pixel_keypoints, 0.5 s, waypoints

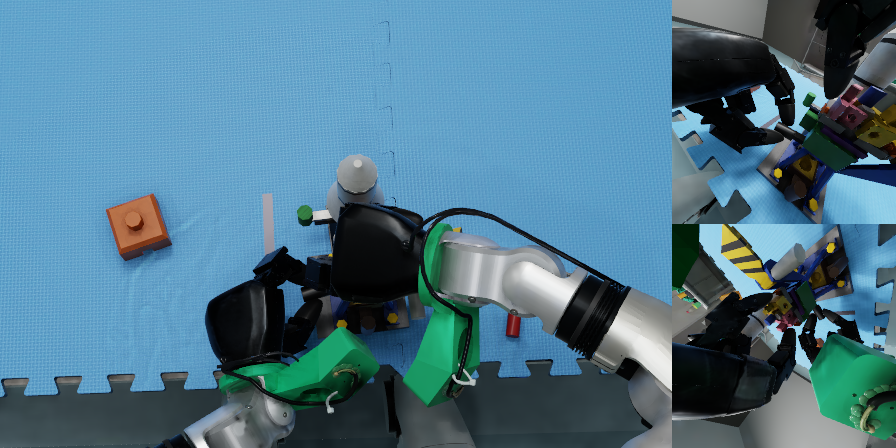R 27 39 919, -5 -4 100, -99 12 -4, 49, tips -4 53 136, -6 111 134, -43 38 56. L -29 73 992, 45 -19 88, 23 97 9, 15, tips 11 -76 131, 10 -94 131, -37 -38 67. Camera 1040, 0 -29 -96

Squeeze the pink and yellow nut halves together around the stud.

R537573499555552499501562500t501504500i501496500m500500500 L414650500475616499471589501i500500500m500500500
